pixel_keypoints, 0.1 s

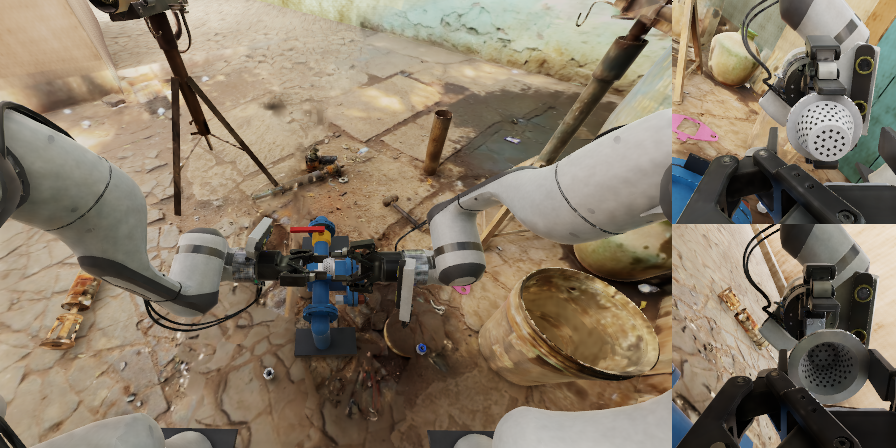R -4 105 630, -100 0 1, -1 -94 -34, 62. L -24 105 632, 100 2 0, -1 34 -94, 78. Camera 919, -1 -64 -76

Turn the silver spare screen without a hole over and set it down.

R553556492504571492503549513 L429561501475578493479548504
